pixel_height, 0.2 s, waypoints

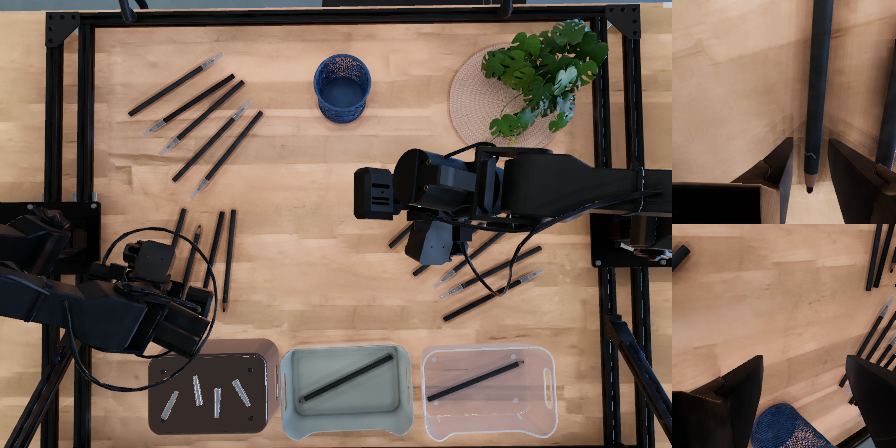R 62 712 65, -55 84 1, -84 -55 1, 44. L -299 845 -74, -14 99 4, 95 14 -26, 18. Camera 859, -1 100 4, 100 1 0

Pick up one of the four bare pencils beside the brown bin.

R383200147500500500501 L159291014500500500482
